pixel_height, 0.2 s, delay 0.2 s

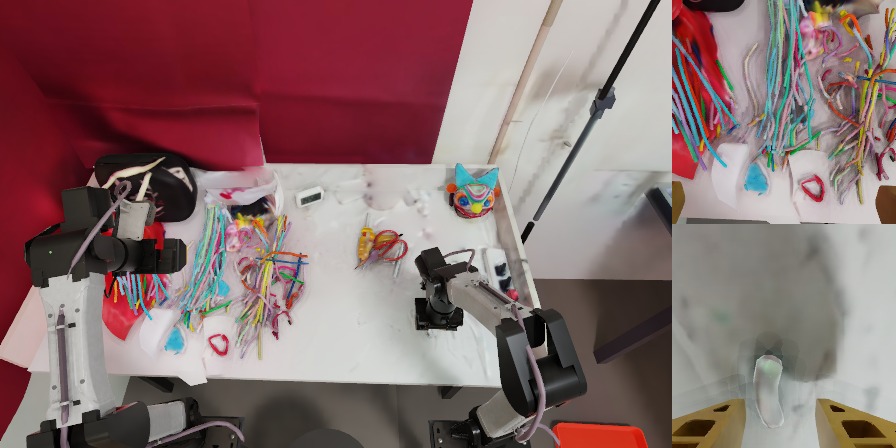R 212 954 349, 1 100 -1, 100 -1 -3, 34. L -373 671 391, 2 87 49, 100 -2 -1, 94. Camera 981, -2 83 56, 100 2 0

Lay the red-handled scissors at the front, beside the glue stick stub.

R432308084505480501501 L152255310500500500500
